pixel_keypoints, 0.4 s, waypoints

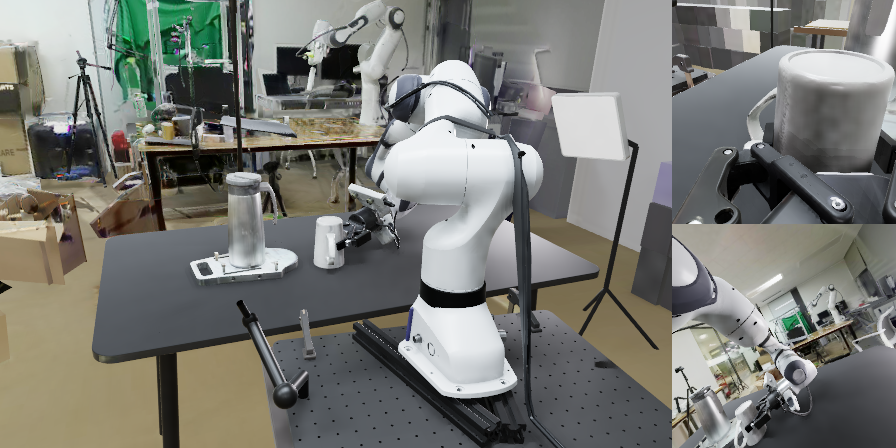R -23 51 1416, -73 40 -56, -68 -26 69, 79. Camera 587, 2 -94 -34

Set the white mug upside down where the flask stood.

R524503503506539507483525502
